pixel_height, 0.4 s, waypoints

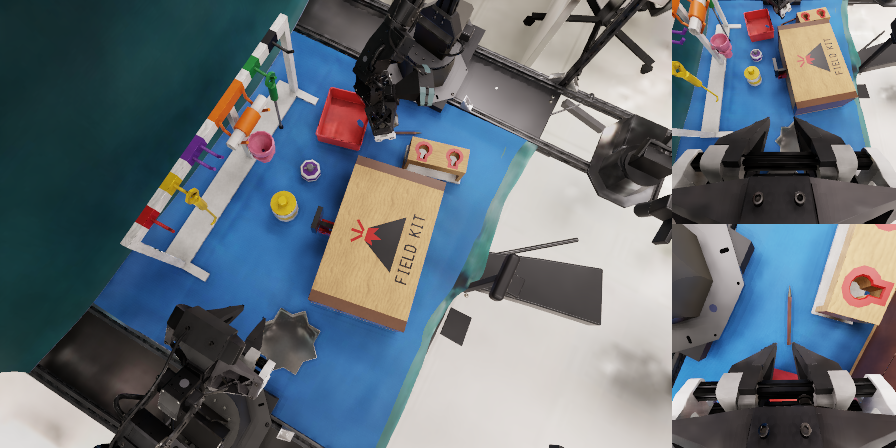R 132 845 475, 34 94 3, 3 2 -100, 21. L -128 611 13, 35 70 62, 87 -1 -49, 33. Camera 891, 0 97 25, 100 0 0

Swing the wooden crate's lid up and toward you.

R374130102495550500501 L250317280500500500501
